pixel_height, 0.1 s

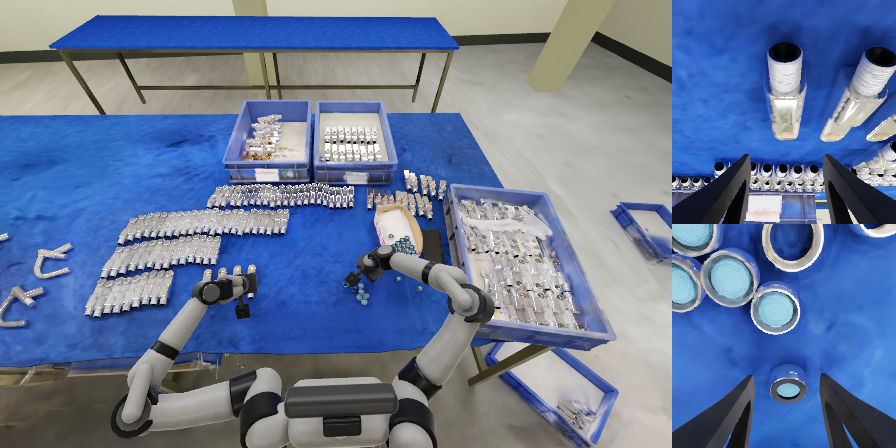R 147 992 547, 6 100 4, -62 1 79, 41. L -308 933 489, -8 84 54, -99 1 -15, 45. Camera 1013, 1 77 63, 100 -2 0

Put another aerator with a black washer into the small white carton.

R370277015502500499502 L247282080500500500501
